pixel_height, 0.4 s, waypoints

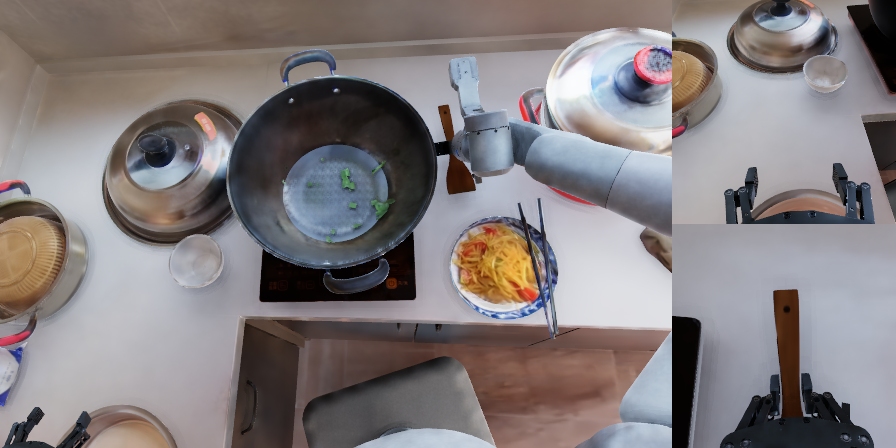R 119 826 450, -7 87 48, 99 1 12, 20. L -492 665 -42, 6 57 82, 100 -1 -6, 70. Camera 874, -12 93 34, 99 13 0

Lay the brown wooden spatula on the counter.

R454153030497500499480
